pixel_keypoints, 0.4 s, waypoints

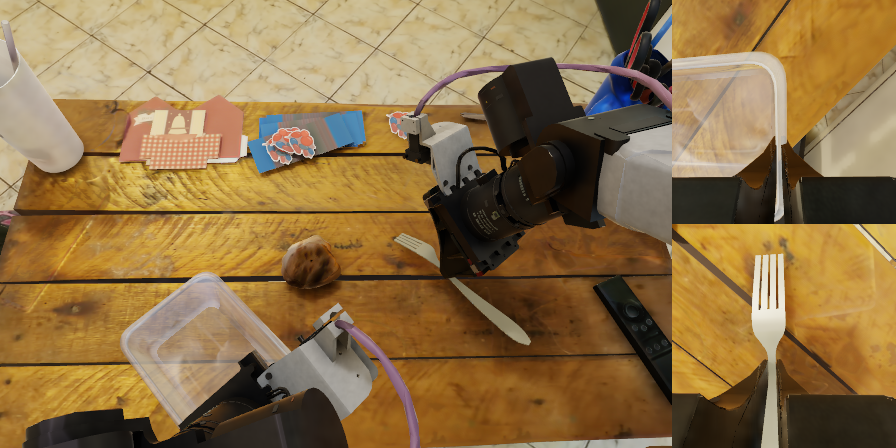R 130 47 550, -41 29 86, 74 -45 50, 6. L -75 184 447, 25 2 97, 64 75 -18, 2. Camera 563, 3 -43 -90

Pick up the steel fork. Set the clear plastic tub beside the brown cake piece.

R679484491595544488607536484 L425872512489801503479777503
